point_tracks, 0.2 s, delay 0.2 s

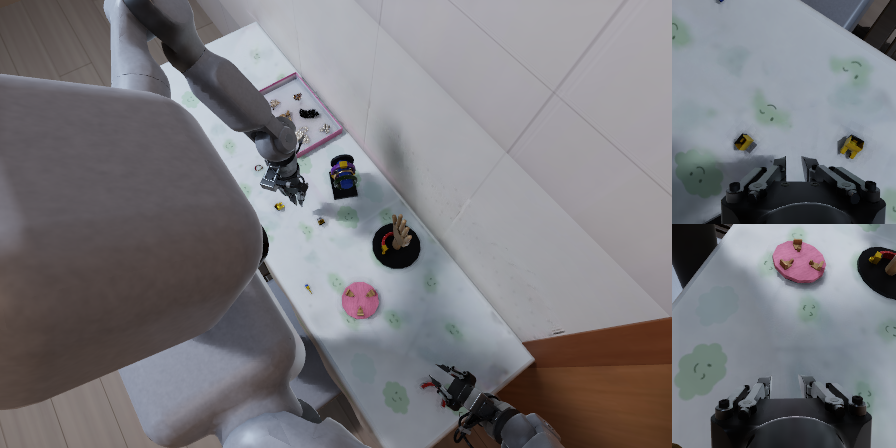R 255 381 951, -35 -7 93, 58 -80 15, 29. L -116 -62 1146, 9 47 88, -93 -27 24, 17. Camera 1105, 0 -38 -93
0: (466.1, 394.8, 0.839)
1: (429.4, 379.5, 0.947)
2: (439.7, 363.1, 0.955)
10: (291.2, 182.3, 1.040)
11: (293.6, 202.6, 1.150)
12: (304.3, 205.7, 1.141)

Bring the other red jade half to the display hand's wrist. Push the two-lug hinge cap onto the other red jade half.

0: (476.1, 405.3, 0.837)
1: (437.4, 390.5, 0.943)
2: (448.1, 374.4, 0.954)
10: (280.6, 181.4, 1.038)
11: (282.8, 199.2, 1.151)
12: (292.0, 204.8, 1.141)
